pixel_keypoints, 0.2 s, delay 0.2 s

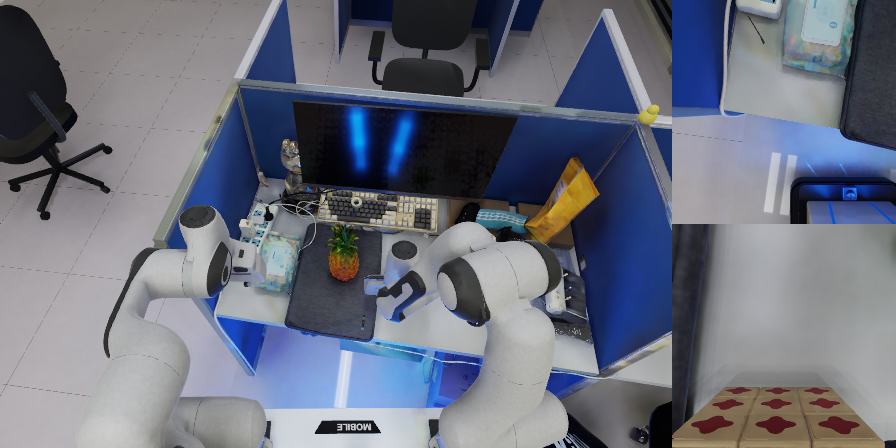R 190 232 1324, 2 58 82, 100 1 -4, 78. L -269 147 1027, 0 58 82, 100 1 -1, 78. Camera 1261, -2 -57 -82

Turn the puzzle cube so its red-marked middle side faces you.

R561584500542609500572610500 L383551500414587500374586500
